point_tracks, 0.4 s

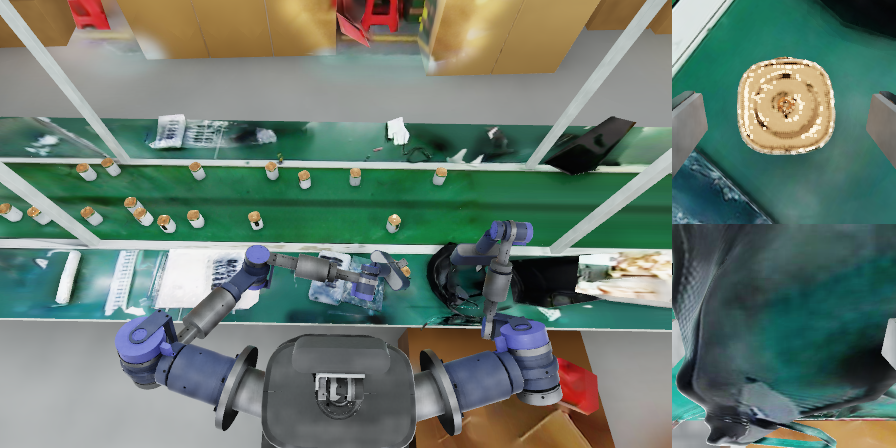R 486 167 1356, 1 48 88, 100 0 -1, 90. L 254 181 1395, 48 13 87, 53 74 -41, 72. Camera 1404, 1 -48 -88
0: (476.1, 255.6, 1.251)
1: (450.8, 268.5, 1.356)
2: (480.1, 268.4, 1.356)
10: (390.9, 270.3, 1.291)
11: (409.1, 280.6, 1.376)
12: (394.7, 261.7, 1.413)

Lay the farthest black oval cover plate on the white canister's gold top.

0: (476.0, 255.6, 1.251)
1: (450.8, 268.6, 1.356)
2: (480.1, 268.4, 1.356)
10: (390.6, 267.9, 1.268)
11: (409.1, 278.5, 1.353)
12: (394.5, 259.3, 1.390)
